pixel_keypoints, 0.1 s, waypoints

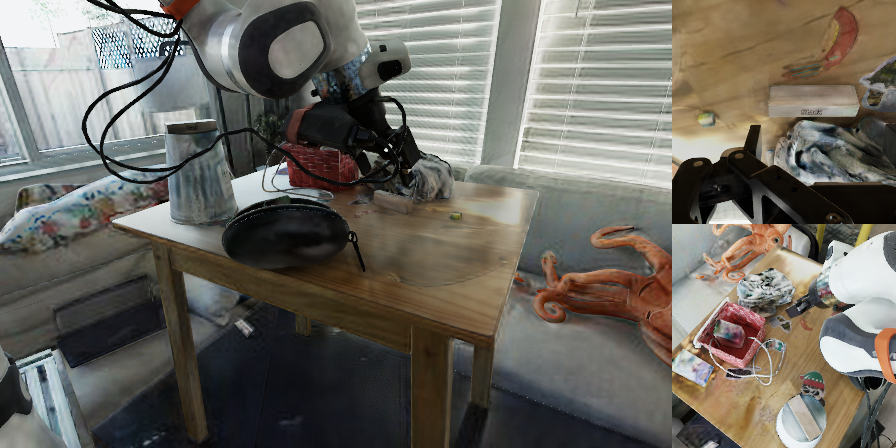R 86 -78 633, 39 66 64, -67 -28 69, 87. Camera 231, -2 -92 -38

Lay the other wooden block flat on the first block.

R531369531581466525531444528
